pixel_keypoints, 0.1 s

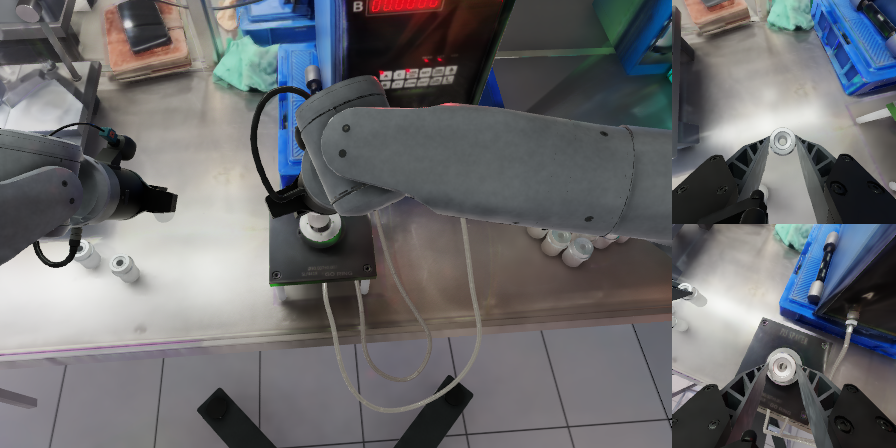R -26 -32 645, -16 12 98, 91 -37 19, 30. L -270 -33 725, 10 1 100, 98 17 -10, 30. Camera 715, 0 -49 -87

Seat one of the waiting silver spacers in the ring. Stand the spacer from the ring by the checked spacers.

R495439504471473506493460500 L279467517332476515312471513
